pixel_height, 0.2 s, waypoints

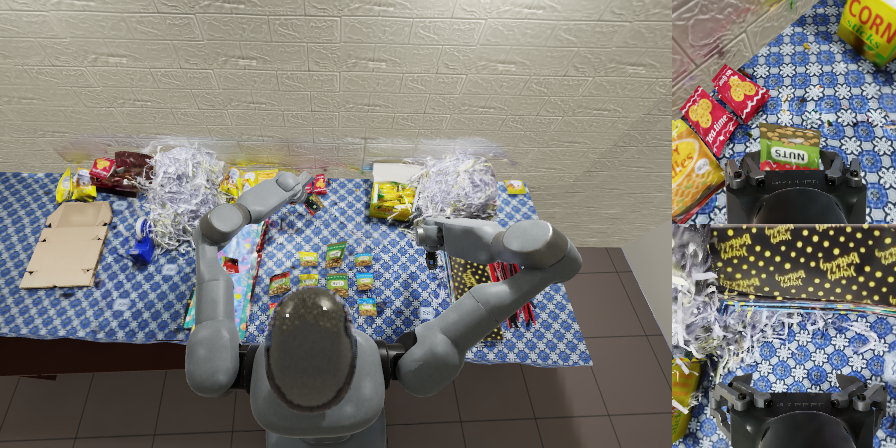R 355 1181 525, 17 97 18, 10 17 -98, 101. L -83 1256 790, 28 90 32, 69 4 -72, 74. Camera 1339, 1 88 48, 100 -1 0

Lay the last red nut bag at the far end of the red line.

R427254158500500500501 L313208084507518503495
